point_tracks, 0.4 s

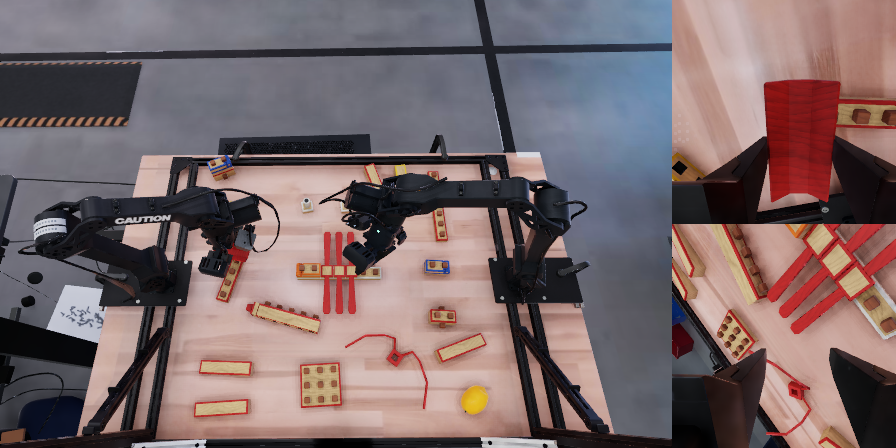R 67 99 913, -32 75 58, 60 -31 74, 43. L -269 67 1006, -1 42 91, -22 89 -41, 43. Camera 1024, 0 -42 -91
0: (385.7, 228.3, 0.843)
1: (357.4, 272.5, 0.889)
2: (372.4, 261.7, 0.936)
10: (217.8, 231.2, 0.897)
11: (226.1, 261.8, 0.992)
12: (234.2, 239.0, 1.019)

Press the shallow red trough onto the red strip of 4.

0: (379.5, 222.8, 0.849)
1: (355.2, 268.8, 0.896)
2: (368.8, 256.3, 0.943)
10: (219.3, 234.6, 0.904)
11: (230.1, 256.7, 1.009)
12: (232.9, 249.6, 1.017)
